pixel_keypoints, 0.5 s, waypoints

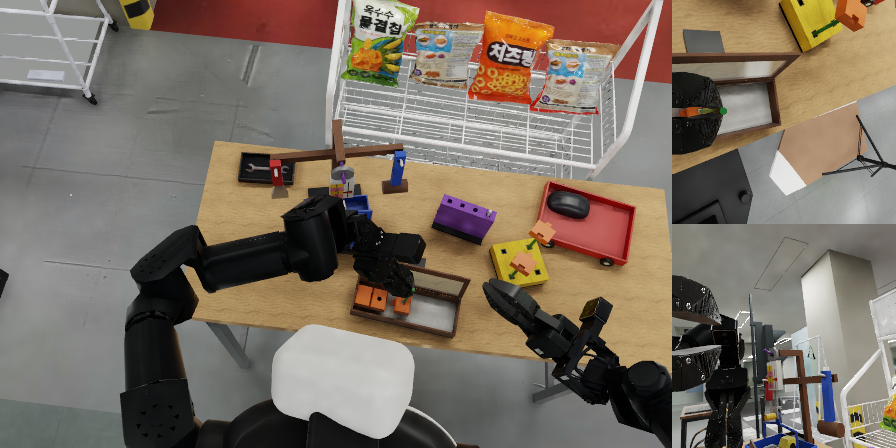R 282 112 1084, -76 -65 5, -24 35 91, 22. L 153 140 1253, 53 53 66, -40 84 -36, 7. Camera 1328, 2 -39 -92

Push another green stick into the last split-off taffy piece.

R688711481663618483643629480 L542551424583601412587587408
